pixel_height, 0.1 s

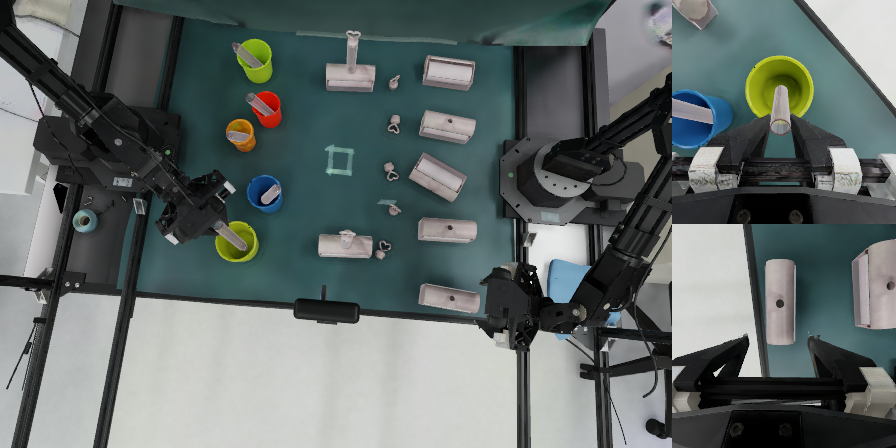R 292 800 7, -42 91 8, 18 0 98, 66. L -226 807 157, 36 87 -34, -72 3 -69, 20. Camera 901, 1 98 20, 100 -1 0

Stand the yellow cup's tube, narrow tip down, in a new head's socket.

R483303101500500500500 L219226096500500500480
